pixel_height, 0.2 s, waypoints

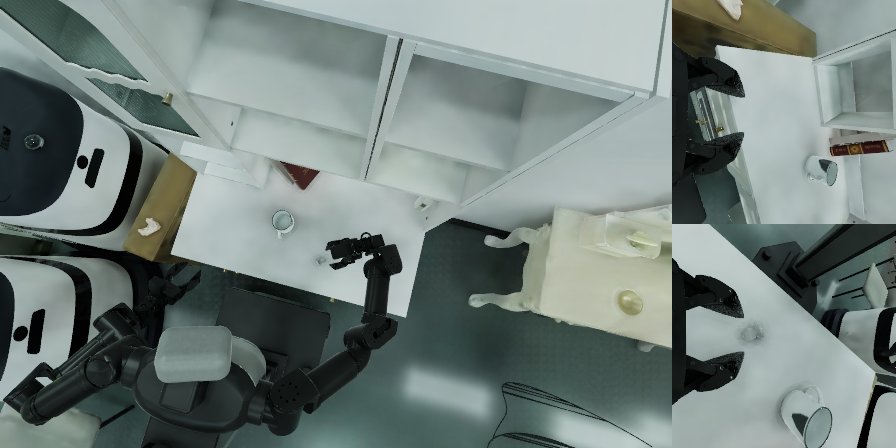R -31 1476 103, -60 79 -13, -26 -3 97, 53. L -557 1442 60, 38 64 67, 87 0 -50, 55. Camera 1533, 0 99 16, 100 0 0

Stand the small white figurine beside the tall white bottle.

R331257054497501499498 L193268091500500500501
